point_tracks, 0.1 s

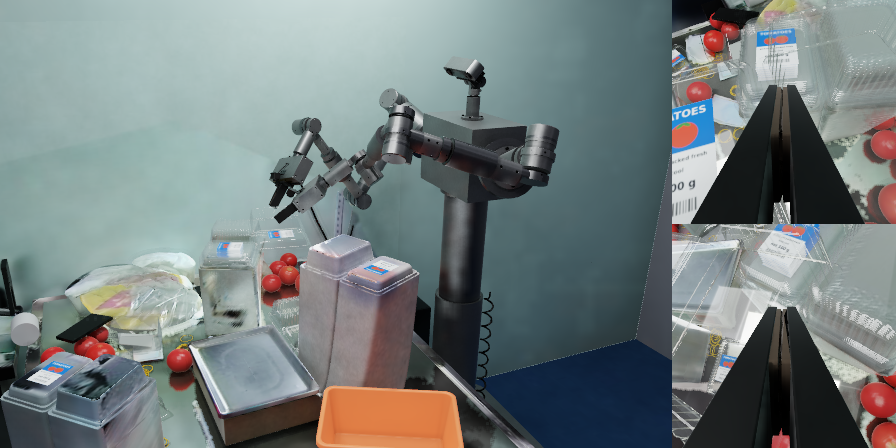R -194 -65 1952, -41 87 -28, -58 -1 82, 0. L -166 -19 1847, -78 59 22, 6 -28 96, 0. Camera 969, 0 -94 -34
0: (290.9, 171.2, 1.986)
1: (276.0, 203.3, 1.944)
2: (272.8, 203.4, 1.960)
10: (311.2, 193.4, 1.820)
11: (280.6, 216.6, 1.856)
12: (279.7, 218.4, 1.837)

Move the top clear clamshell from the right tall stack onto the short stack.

0: (304.0, 178.2, 1.968)
1: (291.4, 211.2, 1.923)
2: (287.6, 211.4, 1.939)
10: (329.4, 199.6, 1.809)
11: (298.0, 223.6, 1.839)
12: (297.7, 225.5, 1.819)
